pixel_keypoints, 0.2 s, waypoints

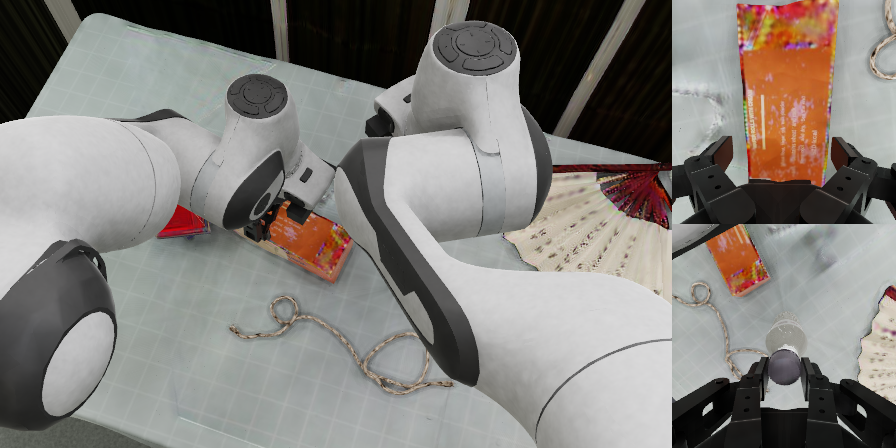R 113 -15 848, 0 40 91, 82 -52 23, 28. L -89 -19 1056, 0 39 92, -51 79 -33, 85. Camera 1028, 0 -41 -91

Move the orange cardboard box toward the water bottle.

R601415500582489504594476496 L422413451412511453449431456
